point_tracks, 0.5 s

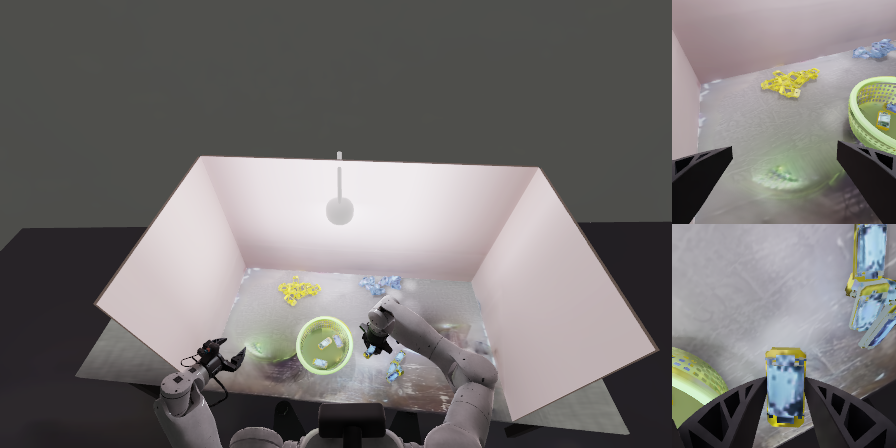R 136 496 1190, -10 77 63, 70 50 -50, 27. L -369 438 1096, 33 -18 93, 92 30 -27, 90. Camera 1322, -2 -68 -73
0: (376.2, 334.0, 1.115)
1: (366.0, 346.3, 1.202)
2: (375.2, 354.9, 1.179)
10: (210.1, 365.8, 0.984)
11: (246.6, 351.6, 1.081)
12: (221.4, 339.3, 1.110)

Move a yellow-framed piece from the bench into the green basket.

0: (352.1, 335.0, 1.116)
1: (347.2, 346.8, 1.206)
2: (353.9, 352.2, 1.190)
